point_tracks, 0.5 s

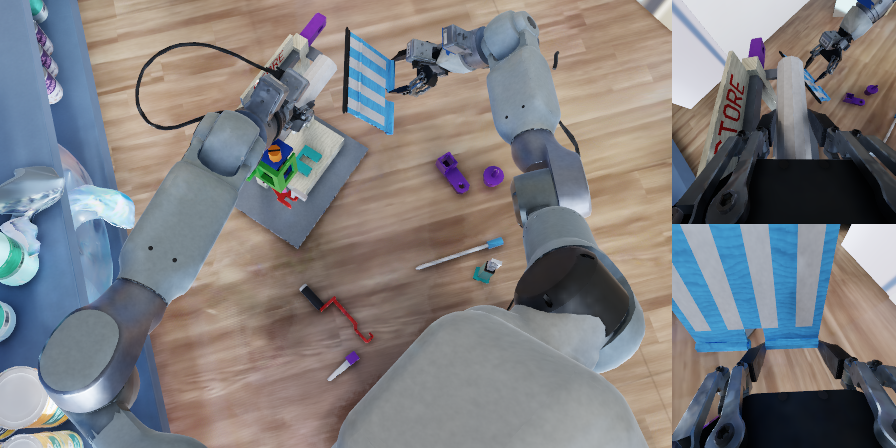R 124 -323 1425, -67 7 74, 4 -99 13, 70. L -62 -231 1177, 30 -41 86, 82 57 -2, 43. Camera 1433, 0 -27 -96
0: (435.8, 62.3, 1.336)
1: (392.2, 96.2, 1.419)
2: (393.2, 56.6, 1.431)
10: (276.3, 113.1, 1.073)
11: (316.1, 105.8, 1.176)
12: (287.4, 86.0, 1.177)

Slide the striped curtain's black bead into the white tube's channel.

0: (432.2, 61.1, 1.351)
1: (381.1, 72.7, 1.420)
2: (387.1, 52.3, 1.428)
10: (276.3, 113.1, 1.073)
11: (306.3, 99.1, 1.176)
12: (297.3, 92.8, 1.177)
